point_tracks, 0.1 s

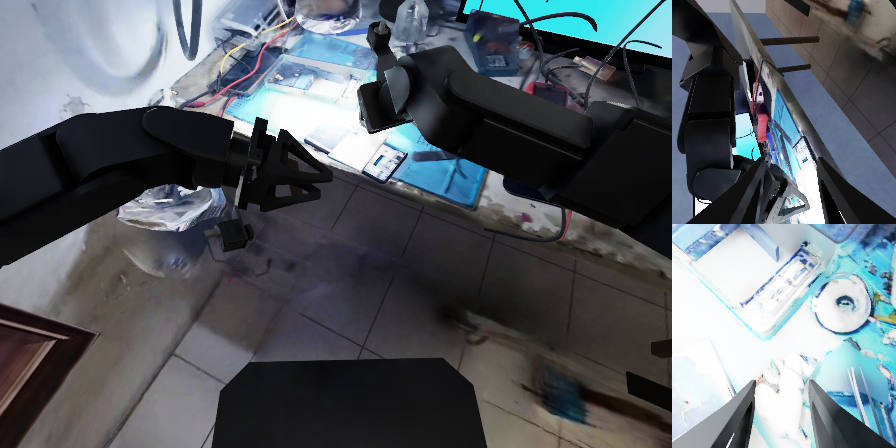R 66 -188 523, -26 -7 96, 92 -34 22, 39. L -24 -51 378, 92 19 34, -39 43 81, 40. Base. Camera 374, 0 -51 -86
0: (406.8, 92.0, 0.407)
1: (358.4, 121.0, 0.517)
2: (388.5, 112.2, 0.530)
10: (217.4, 158.6, 0.337)
11: (309.8, 195.9, 0.402)
12: (326.0, 170.5, 0.354)
base: (0.000, 0.000, 0.000)

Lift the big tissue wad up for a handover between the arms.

0: (410.9, 92.6, 0.407)
1: (357.1, 124.1, 0.511)
2: (384.2, 112.5, 0.528)
10: (217.4, 158.5, 0.337)
11: (309.8, 195.9, 0.402)
12: (326.0, 170.5, 0.354)
